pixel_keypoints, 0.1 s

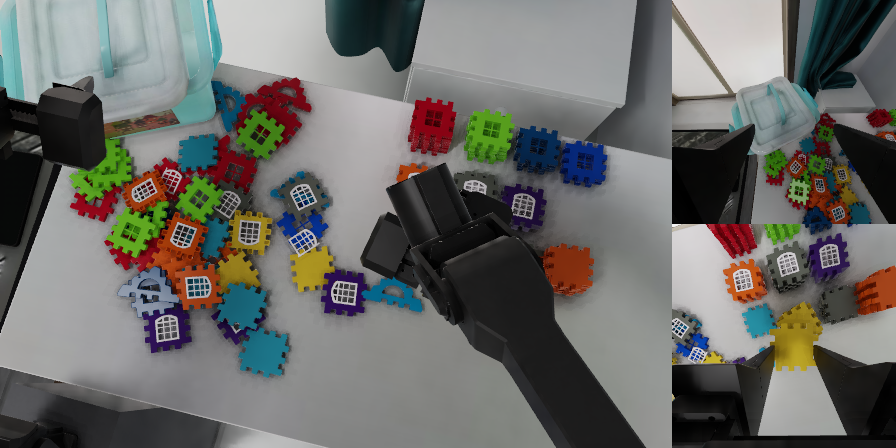R 126 54 707, 10 1 100, 90 42 -9, 39. L -266 -132 555, 18 -58 80, 97 23 -5, 86. Camera 785, 0 -25 -97

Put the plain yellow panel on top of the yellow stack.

R627574513609558508625569513 L126375500
